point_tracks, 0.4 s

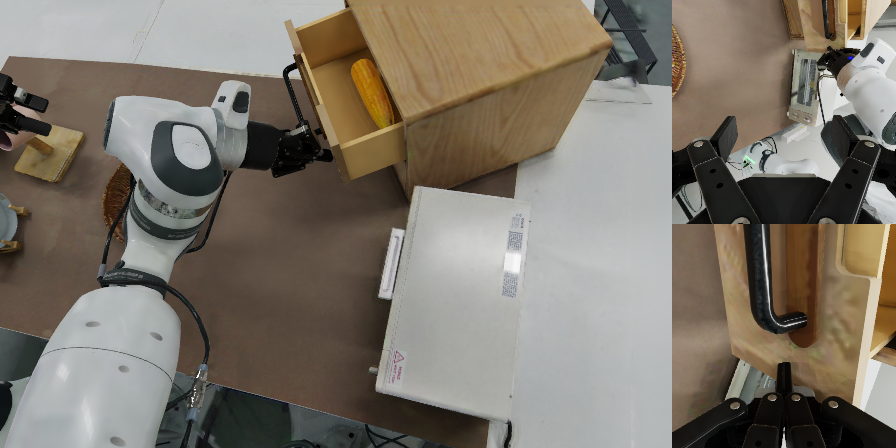R -18 -120 764, 79 2 61, 54 -48 -69, 0. L -460 -166 694, 86 27 43, 49 -24 -84, 84. Camera 925, -18 -35 -92
0: (264.7, 147.1, 0.691)
1: (322.7, 158.9, 0.771)
2: (328.7, 152.2, 0.757)
10: (-45.0, 89.2, 0.643)
11: (45.8, 104.6, 0.651)
12: (49.9, 133.0, 0.738)

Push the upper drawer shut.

0: (304.9, 126.8, 0.692)
1: (358.4, 140.3, 0.773)
2: (365.1, 132.9, 0.759)
10: (-44.9, 89.2, 0.643)
11: (45.9, 104.6, 0.651)
12: (50.0, 133.2, 0.738)
